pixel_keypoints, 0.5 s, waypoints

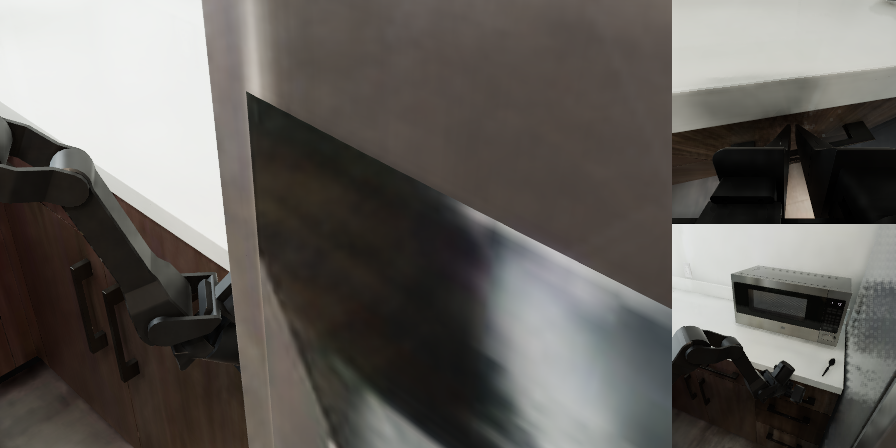R -20 166 1037, 64 25 72, 57 47 -67, 5. Camera 673, 0 -81 -58

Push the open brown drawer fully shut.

R386682469447683483474730455
